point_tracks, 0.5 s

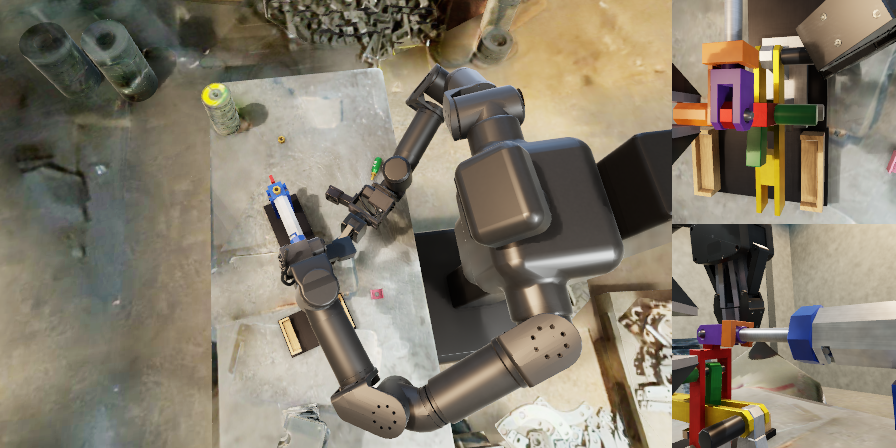R -10 85 1088, -60 75 -29, 3 38 92, 29. L -90 158 1048, -10 46 88, 41 83 -39, 16. Camera 1220, 0 -31 -95
0: (358.7, 222.2, 1.122)
1: (331.8, 253.0, 1.065)
2: (332.5, 258.7, 1.110)
10: (302.1, 268.7, 0.942)
11: (303.5, 292.0, 1.041)
12: (298.2, 279.6, 1.055)

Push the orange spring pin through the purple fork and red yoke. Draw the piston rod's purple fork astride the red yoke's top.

0: (358.7, 222.2, 1.122)
1: (331.9, 253.0, 1.065)
2: (332.5, 258.7, 1.110)
10: (295.5, 253.2, 0.968)
11: (295.9, 272.8, 1.073)
12: (293.0, 266.1, 1.080)
